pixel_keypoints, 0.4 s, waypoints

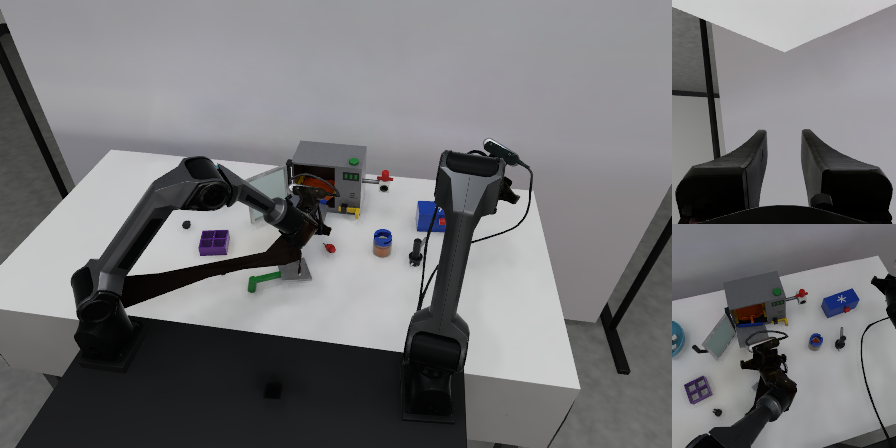R 397 -100 1180, 60 -9 79, -68 -58 46, 24. L -85 -12 1266, -5 -9 99, -94 -33 -8, 10. Camera 888, 0 -76 -65

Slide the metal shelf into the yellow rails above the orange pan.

R645439500672446499655430501 L468498498466485497474489497
